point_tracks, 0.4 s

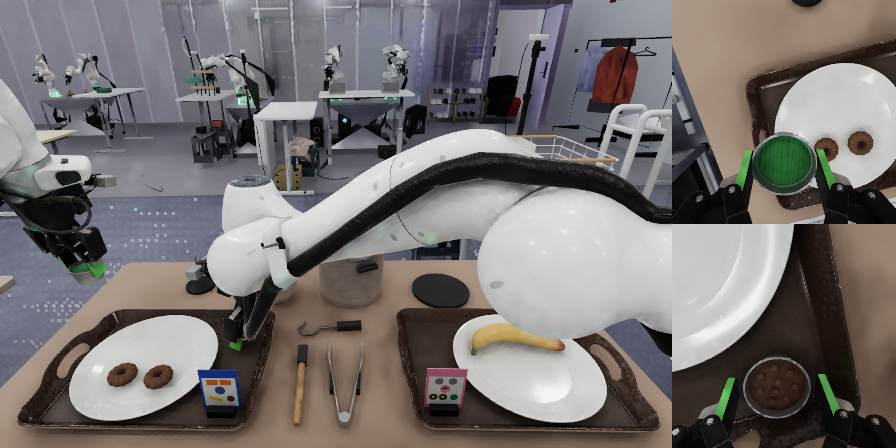R -189 228 757, -19 86 47, 28 -41 87, 74. L -465 81 674, 7 80 60, 96 11 -26, 58. Camera 555, -2 -90 -43
0: (250.0, 288.5, 0.701)
1: (233.7, 349.2, 0.717)
2: (256.2, 318.7, 0.798)
10: (50.7, 215.3, 0.602)
11: (102.3, 270.8, 0.664)
12: (69.2, 264.8, 0.684)

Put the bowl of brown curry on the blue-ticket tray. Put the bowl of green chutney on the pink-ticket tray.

0: (249.9, 285.9, 0.698)
1: (234.1, 346.9, 0.715)
2: (256.5, 316.5, 0.796)
10: (50.7, 215.3, 0.602)
11: (93.6, 269.2, 0.669)
12: (77.6, 266.3, 0.679)
